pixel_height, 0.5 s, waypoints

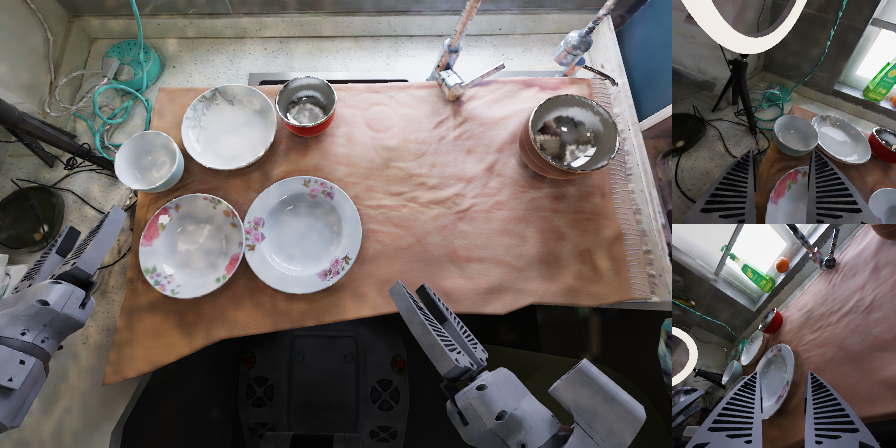R 93 396 0, -46 43 77, 66 75 -3, 58. L -350 388 94, -13 54 83, 93 -23 29, 72. Camera 516, -2 97 24, 100 2 0

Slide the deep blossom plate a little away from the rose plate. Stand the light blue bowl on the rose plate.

R373292070480493551469 L102193103491491503477
